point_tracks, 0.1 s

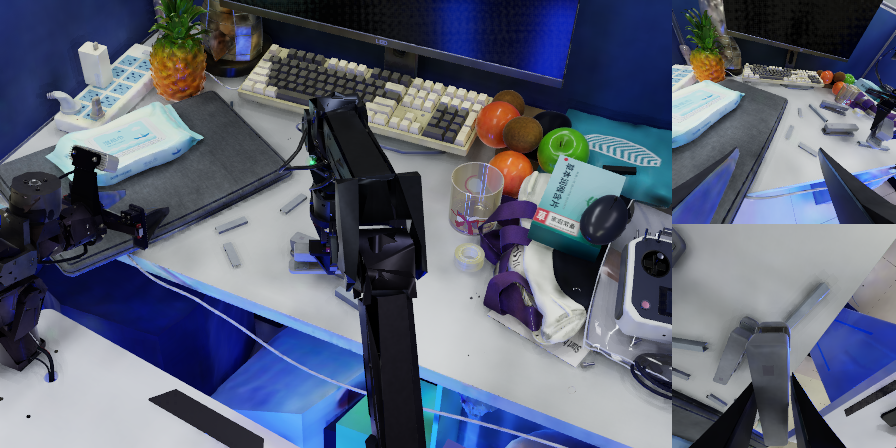R -5 52 1327, -1 73 68, 0 68 -73, 27. L -280 -32 1357, 64 -31 70, 77 26 -58, 88. Camera 1024, 0 -73 -69
0: (332.7, 196.7, 1.245)
1: (332.4, 249.3, 1.344)
2: (332.4, 272.9, 1.310)
10: (71.2, 228.3, 1.272)
11: (165.9, 211.1, 1.325)
12: (117.1, 193.0, 1.388)

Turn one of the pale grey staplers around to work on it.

0: (320.8, 198.4, 1.251)
1: (324.4, 254.6, 1.344)
2: (318.8, 272.1, 1.318)
10: (71.2, 228.2, 1.272)
11: (165.9, 211.1, 1.325)
12: (117.1, 192.9, 1.388)
